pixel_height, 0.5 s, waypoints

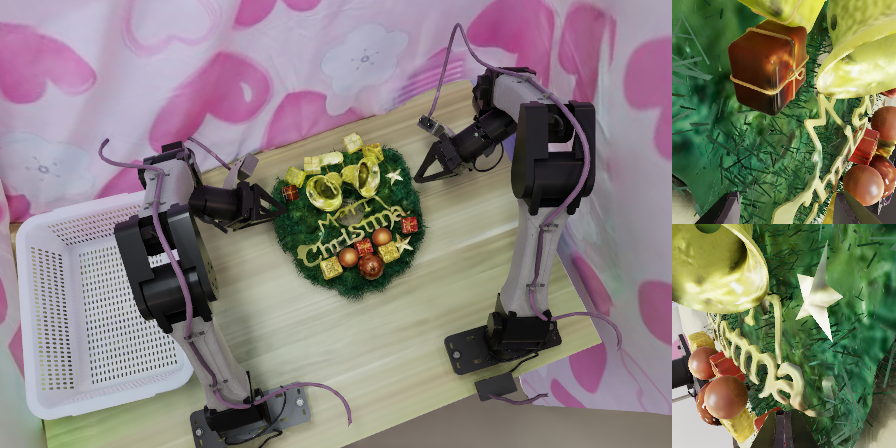R 153 981 390, -77 51 -39, 46 86 23, 0. L -122 984 321, 82 57 4, 57 -82 0, 35. Camera 1054, -1 96 29, 100 1 0

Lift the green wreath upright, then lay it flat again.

R421177072500500500500 L275216069496499496500
